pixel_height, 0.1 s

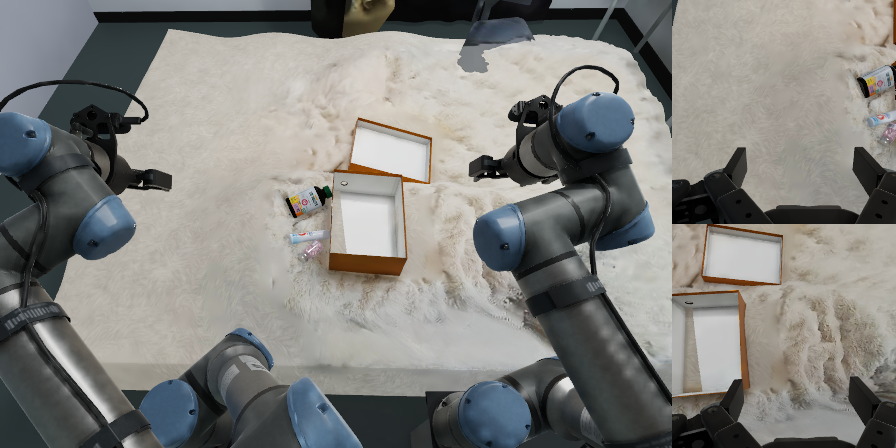R 315 606 509, -1 89 46, 99 6 -10, 87. L -387 586 486, 0 87 50, 100 0 -1, 87. Camera 1022, -2 83 56, 100 2 0

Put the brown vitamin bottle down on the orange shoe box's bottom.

R471168402498512509500
